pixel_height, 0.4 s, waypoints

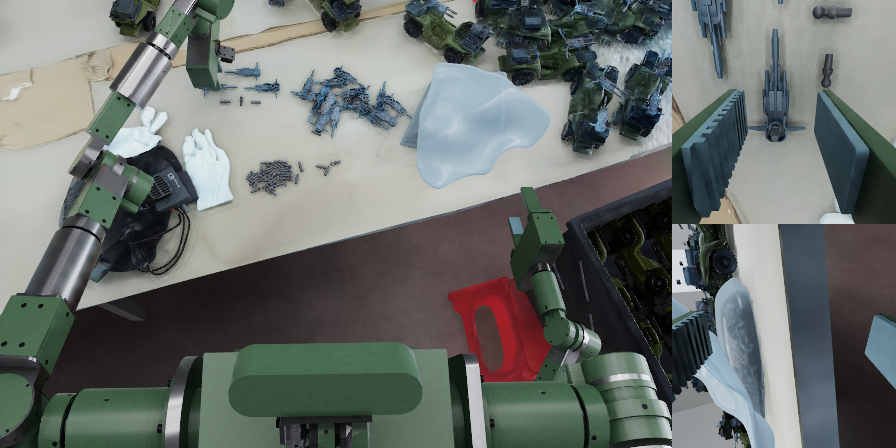R 390 1084 386, -2 37 93, -2 93 -37, 86. L -245 1046 665, 0 100 1, 1 1 -100, 36. Camera 1099, 1 95 31, 100 -1 0

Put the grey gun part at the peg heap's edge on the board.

R521208015500500500500 L217053149501500500500
